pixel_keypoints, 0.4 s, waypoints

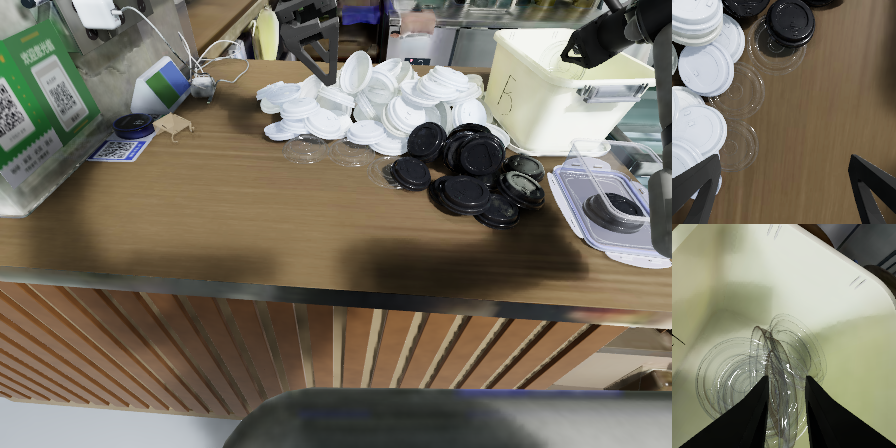R 443 -322 622, -4 -16 99, 86 -51 -4, 23. L -11 -222 463, 33 66 67, 2 71 -71, 82. Base. Camera 373, 1 -70 -72

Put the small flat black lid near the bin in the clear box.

R793202500719259501751230499 L458122496494284494493241500 B500500500
